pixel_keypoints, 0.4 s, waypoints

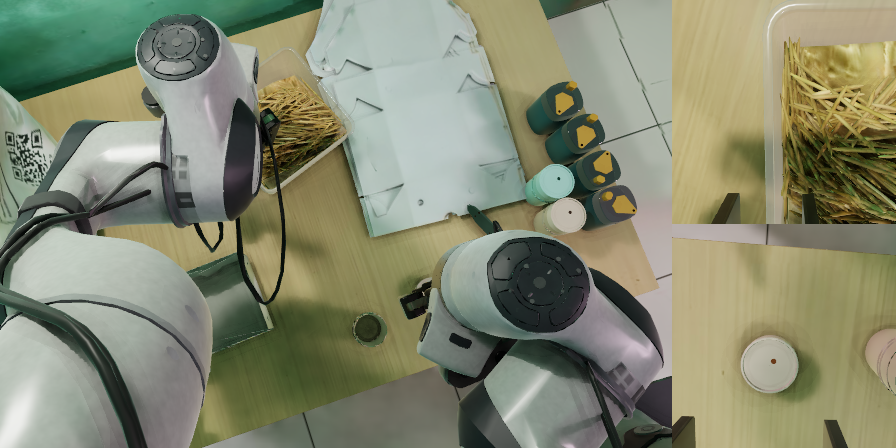R 144 85 737, -1 13 99, -93 37 -6, 70. L -134 -88 802, 0 16 99, 79 -61 10, 37. Camera 869, 0 -15 -99

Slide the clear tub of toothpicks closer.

R628592500638574500575614500 L393367508414399504403412509
